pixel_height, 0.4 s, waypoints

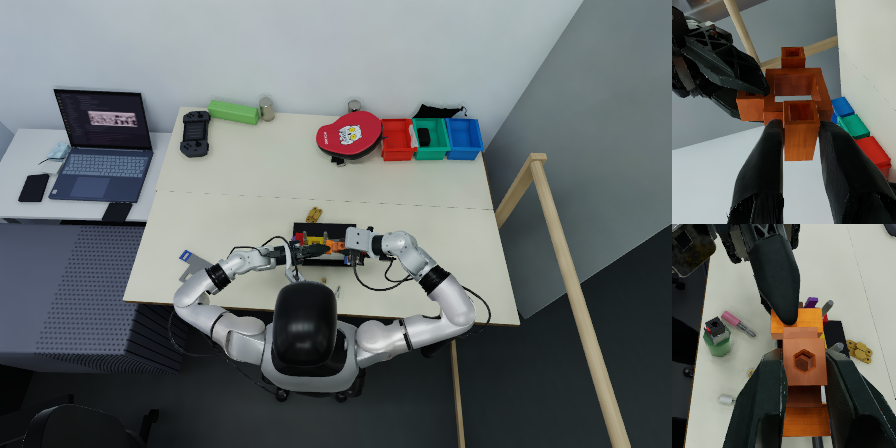R 35 871 406, -78 58 23, 10 -24 97, 20. L -7 892 407, 98 10 20, -15 96 26, 18. Camera 1126, 2 88 48, 100 -2 0

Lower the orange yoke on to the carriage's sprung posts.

R341246252507500499480 L322250234500500500514
